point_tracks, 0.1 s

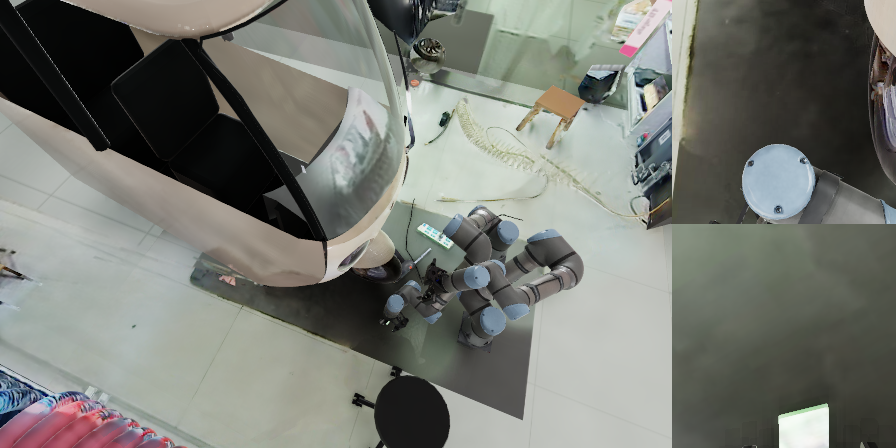R 282 528 1886, 0 50 86, -78 54 -31, 46. L 352 270 1427, -44 30 85, 35 -81 46, 87. Camera 1934, 0 -50 -87
0: (390.3, 313.8, 1.782)
1: (391.6, 316.1, 1.896)
2: (382.8, 323.6, 1.876)
10: (440.5, 284.5, 1.325)
11: (423.4, 277.3, 1.452)
12: (417.3, 300.5, 1.402)

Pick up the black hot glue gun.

0: (396.3, 305.4, 1.733)
1: (397.9, 309.2, 1.845)
2: (389.0, 316.8, 1.823)
